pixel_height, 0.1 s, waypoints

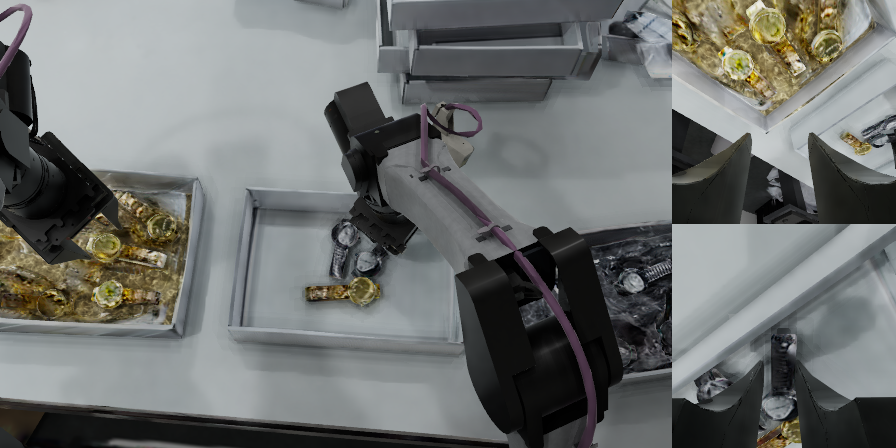R 65 841 366, 21 95 21, 76 -2 -65, 23. L -257 703 312, 0 97 23, 69 -16 71, 41. Camera 861, 0 91 42, 100 0 0

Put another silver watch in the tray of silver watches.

R388232030500500500491 L091220175513539499499
